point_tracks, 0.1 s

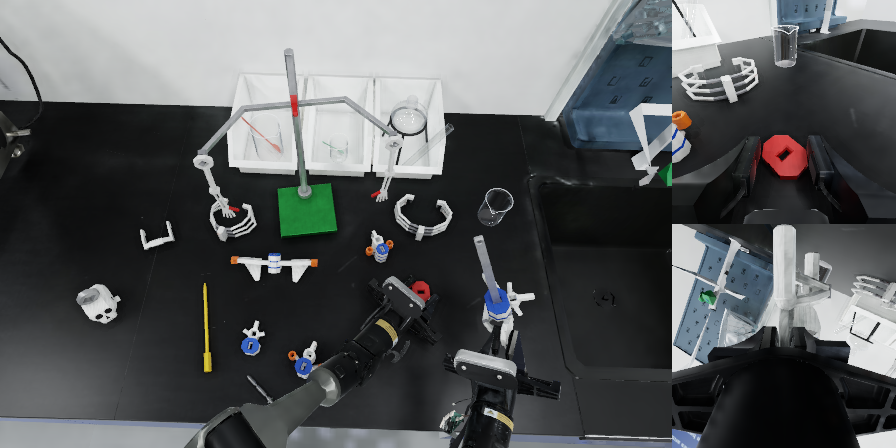R 267 178 686, 42 -69 59, -85 -7 51, 8. L 167 133 861, 64 -45 63, 73 61 -31, 40. Camera 839, 0 -47 -88
0: (489.9, 409.0, 0.615)
1: (515.3, 339.0, 0.679)
2: (496.5, 335.3, 0.693)
10: (386.4, 328.1, 0.786)
11: (432.8, 301.7, 0.852)
12: (408.9, 281.8, 0.870)

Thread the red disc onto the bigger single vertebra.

0: (489.8, 409.0, 0.615)
1: (512.6, 338.4, 0.681)
2: (499.2, 335.8, 0.691)
10: (387.1, 326.2, 0.777)
11: (425.4, 293.1, 0.851)
12: (417.2, 286.4, 0.857)
